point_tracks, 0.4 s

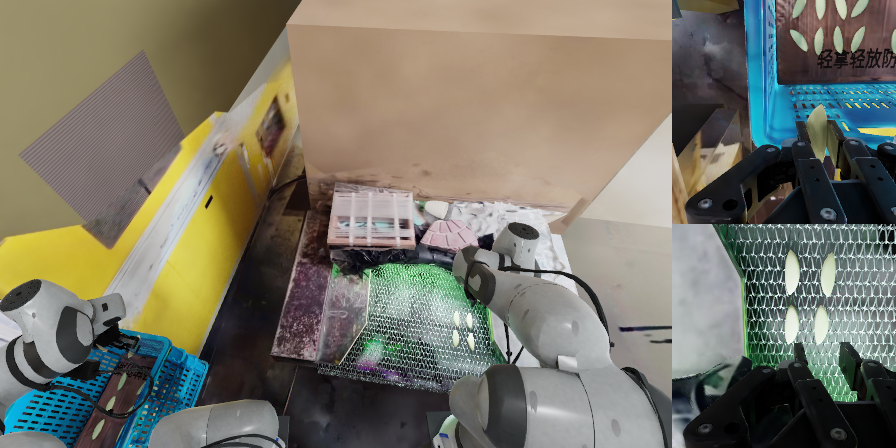R 444 246 1011, 1 68 73, -98 -12 13, 32. L -539 326 858, 7 59 81, -98 -11 17, 19. Camera 1129, -3 -62 -79
0: (492.2, 282.0, 0.923)
1: (487.8, 304.5, 1.008)
2: (470.5, 301.9, 1.014)
10: (101.8, 333.3, 0.761)
11: (125.0, 346.5, 0.861)
12: (138.0, 349.0, 0.855)

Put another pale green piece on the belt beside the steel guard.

10: (130.7, 320.2, 0.775)
11: (152.6, 336.0, 0.872)
12: (159.4, 337.2, 0.869)
